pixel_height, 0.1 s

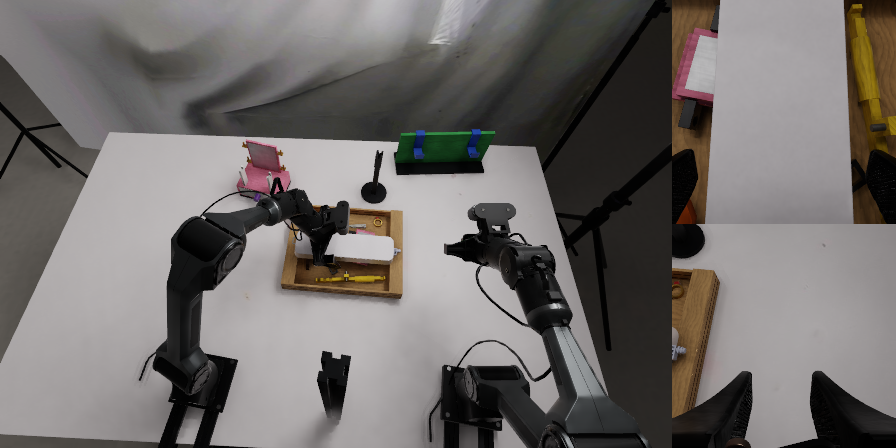R 294 715 375, -1 81 59, 100 1 1, 34. L 4 876 447, 50 86 -8, -8 -4 -100, 100. Camera 930, 0 86 51, 100 0 0

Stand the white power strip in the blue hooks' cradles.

R474243215500500500501 L337247053500500500496
